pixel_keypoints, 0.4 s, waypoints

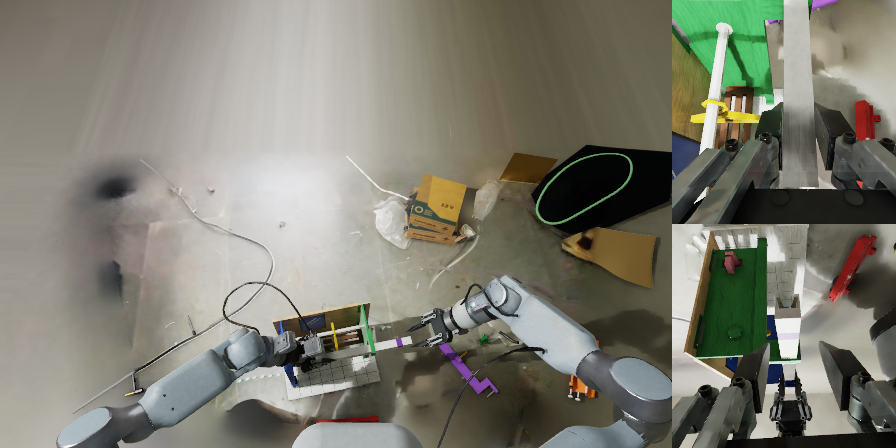R 210 316 1289, -68 48 56, 20 85 -49, 40. L -9 369 1304, 70 24 67, 20 84 -51, 21. Camera 1564, -2 -50 -87

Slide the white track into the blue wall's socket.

R611647500573653501579688498 L461694499494707500491690497
